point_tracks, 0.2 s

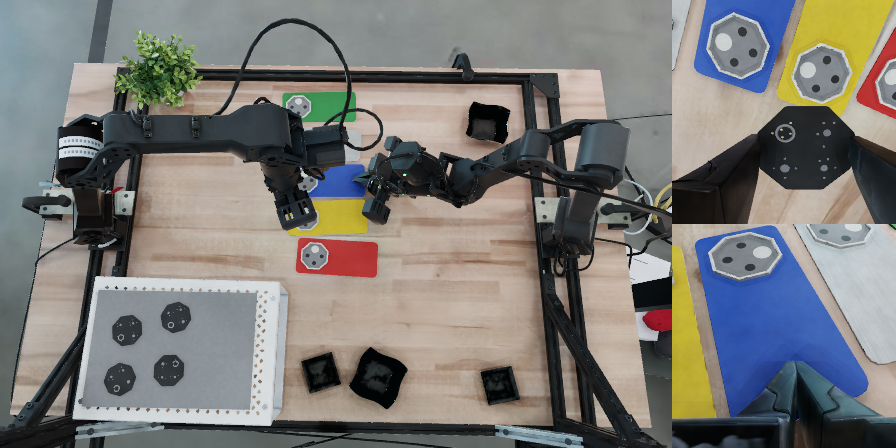R 50 -94 982, -75 -9 66, 32 -92 24, 0. L -91 -61 857, 1 26 97, 35 91 -24, 46. Camera 938, -1 -25 -97
0: (406.9, 181.5, 0.903)
1: (357.8, 184.1, 0.979)
2: (360.6, 175.8, 0.984)
10: (279.0, 167.2, 0.741)
11: (292.9, 207.1, 0.849)
12: (281.6, 175.7, 0.865)

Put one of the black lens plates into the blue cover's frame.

10: (293.1, 150.2, 0.791)
11: (308.4, 187.3, 0.900)
12: (289.5, 164.0, 0.914)
